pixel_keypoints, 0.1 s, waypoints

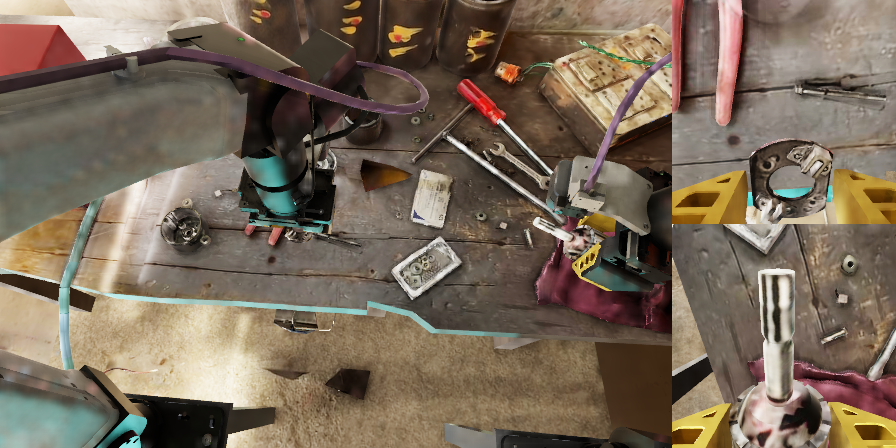R 268 23 439, -27 29 92, 34 -86 38, 40. L -46 -4 506, 7 38 92, 99 12 -12, 35. Camera 547, -5 -40 -92

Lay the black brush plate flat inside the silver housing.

R864477501748544519750520485 L350415451408504458369489461
